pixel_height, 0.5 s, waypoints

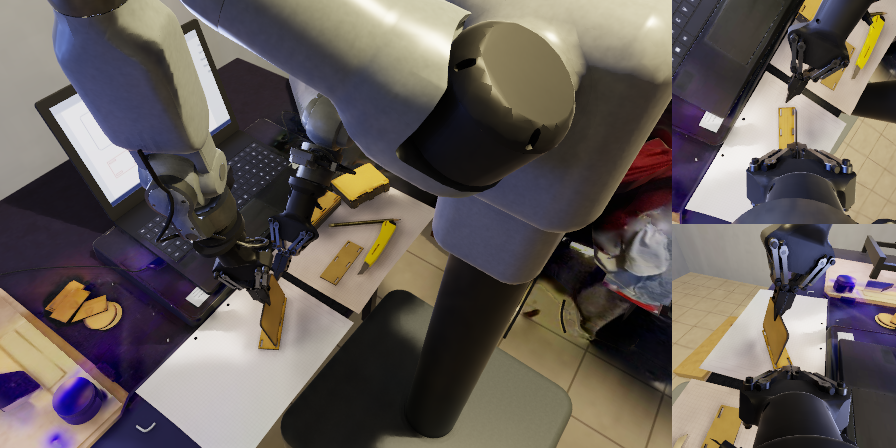R -108 735 501, -32 65 -69, -91 -3 40, 0. L -110 688 429, 26 97 -4, 96 -26 -6, 3. Camera 763, 0 75 66, 100 0 0

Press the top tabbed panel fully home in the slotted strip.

R275286024497501499500 L267302075500500500497
